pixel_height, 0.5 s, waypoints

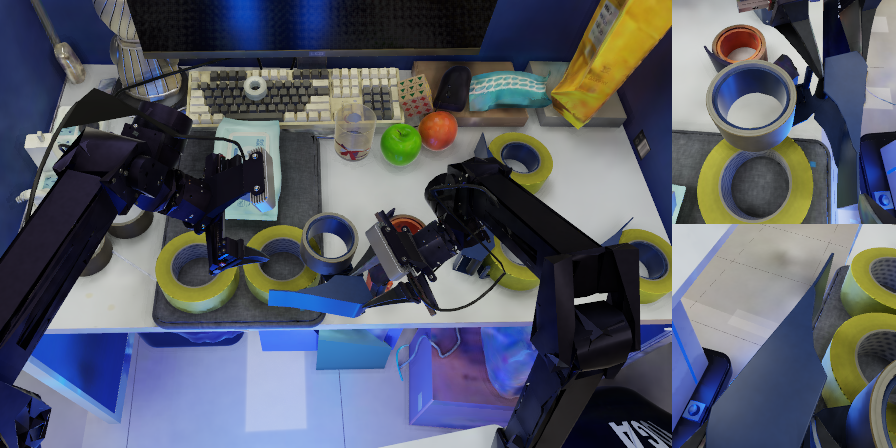R 83 719 320, -80 48 -36, -44 -5 90, 43. L -66 634 369, 72 69 8, 11 0 -99, 87. Camera 858, 5 86 51, 100 -6 0

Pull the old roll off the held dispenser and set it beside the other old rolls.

R348290156500494506457 L269223220500500500501
